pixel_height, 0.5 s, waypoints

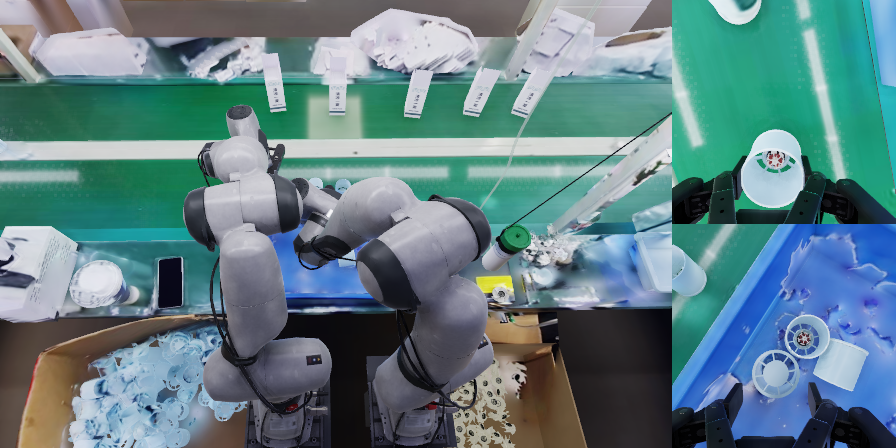R -14 1126 548, 21 97 14, 53 1 -85, 68. L -247 1156 761, 2 100 0, -23 0 -97, 55. Camera 1220, 1 89 46, 100 -1 0

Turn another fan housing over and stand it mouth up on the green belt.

R327234090499501498499 L261183063501499502460
